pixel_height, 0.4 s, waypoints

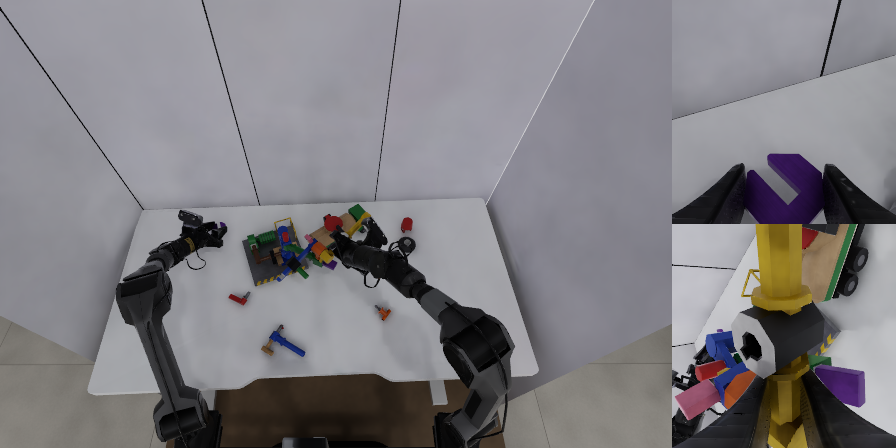R -4 871 507, -52 66 55, 57 74 -35, 16. L -385 1023 677, 42 49 77, 90 -9 -43, 42. Camera 1071, 0 83 56, 100 1 0

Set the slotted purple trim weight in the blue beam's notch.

R336249200500500500484 L225231106489469453458
